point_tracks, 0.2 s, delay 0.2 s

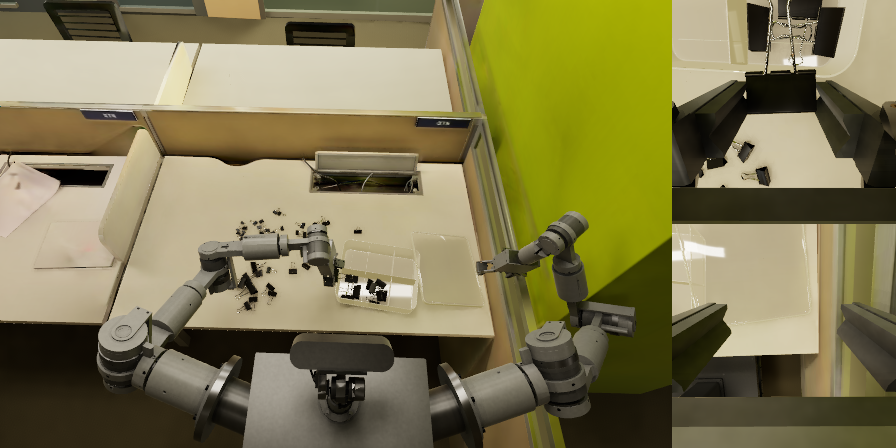R 497 156 1288, -3 32 95, 100 9 0, 74. L -10 180 1449, 12 46 88, -13 89 -45, 48. Camera 1437, 1 -54 -84
0: (509.8, 264.8, 1.174)
1: (478.4, 272.0, 1.288)
2: (508.1, 274.7, 1.288)
10: (328.4, 261.9, 1.344)
11: (331.9, 283.8, 1.434)
12: (334.4, 265.8, 1.465)

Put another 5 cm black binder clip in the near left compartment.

0: (509.8, 264.8, 1.174)
1: (478.4, 272.1, 1.287)
2: (508.1, 274.7, 1.288)
10: (331.2, 262.2, 1.345)
11: (334.3, 282.6, 1.438)
12: (337.3, 267.4, 1.463)
